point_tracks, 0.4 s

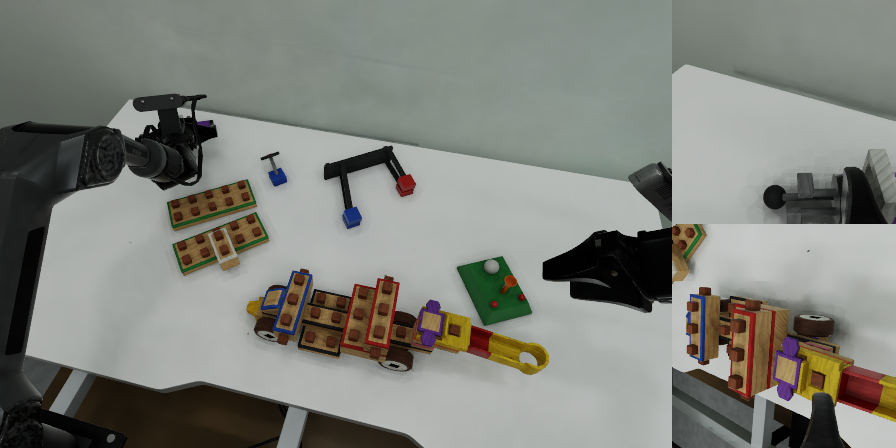R 262 61 468, -58 23 78, 78 41 47, 53. L -323 -212 870, -22 -54 81, 97 -17 15, 22. Camera 643, 0 -57 -82
0: (705.0, 261.3, 0.374)
1: (551.6, 266.5, 0.451)
2: (585.3, 289.5, 0.485)
10: (176.6, 144.7, 0.772)
11: (192.2, 121.6, 0.873)
12: (171.7, 124.1, 0.867)

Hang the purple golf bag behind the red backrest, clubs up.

0: (704.9, 261.2, 0.374)
1: (551.6, 266.5, 0.451)
2: (585.2, 289.3, 0.485)
10: (177.5, 142.0, 0.784)
11: (192.6, 120.2, 0.885)
12: (172.8, 123.0, 0.879)
